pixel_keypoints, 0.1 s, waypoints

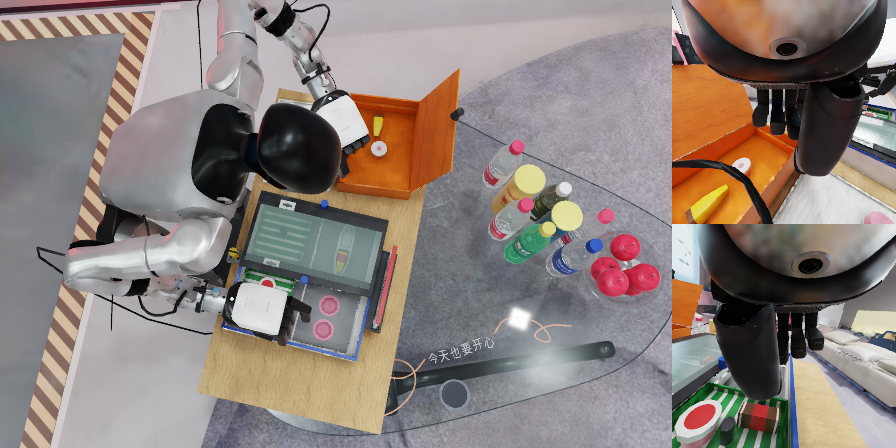R -95 194 1172, 29 35 89, 95 -2 -30, 49, tips 7 81 205, -10 181 199, -14 78 131, -32 79 122, -52 87 115. L 2 -144 1267, -33 47 82, -40 -85 33, 54, tips -54 -81 191, -71 -187 184, -50 -79 119, -66 -79 108, -83 -83 96. Camera 1457, 0 -27 -96

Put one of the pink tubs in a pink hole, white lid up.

R432635496440655496474658491t500501500i500500500l500500500 L535337501510368504528411503t500499500i500501500m500500500
